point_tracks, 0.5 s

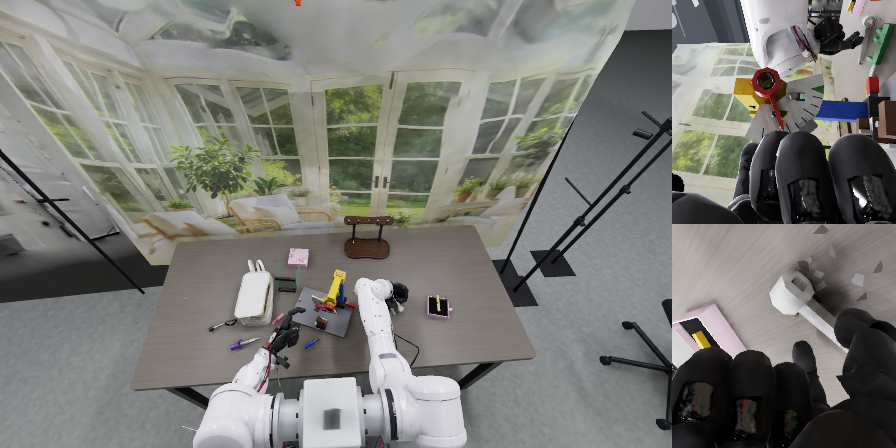R 272 337 1333, 4 69 73, -95 26 -19, 31, tips -21 -129 207, -8 -164 200, -10 -118 108, 4 -116 106, 15 -113 97. L -115 362 1075, 81 -45 -37, 15 -45 88, 73, tips -47 115 200, -28 198 196, -8 128 111, 4 125 96, 20 119 86. Camera 1268, -1 -65 -76
0: (400.6, 285.5, 1.246)
1: (402.8, 298.3, 1.338)
2: (392.3, 301.9, 1.328)
3: (-0.021, -0.129, 0.207)
4: (-0.008, -0.164, 0.200)
5: (-0.010, -0.118, 0.108)
6: (0.004, -0.116, 0.106)
7: (0.015, -0.113, 0.097)
10: (279.0, 336.0, 1.120)
11: (306.9, 316.0, 1.116)
12: (300.4, 335.5, 1.034)
13: (-0.047, 0.115, 0.200)
14: (-0.028, 0.198, 0.196)
15: (-0.008, 0.128, 0.111)
16: (0.004, 0.125, 0.096)
17: (0.020, 0.119, 0.086)

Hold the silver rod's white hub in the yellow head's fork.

0: (400.3, 287.3, 1.256)
1: (402.4, 299.9, 1.348)
2: (392.1, 303.5, 1.338)
6: (0.004, -0.116, 0.107)
7: (0.015, -0.113, 0.096)
10: (278.9, 336.0, 1.120)
11: (306.9, 315.8, 1.117)
12: (300.4, 335.8, 1.033)
13: (-0.046, 0.115, 0.200)
14: (-0.027, 0.198, 0.196)
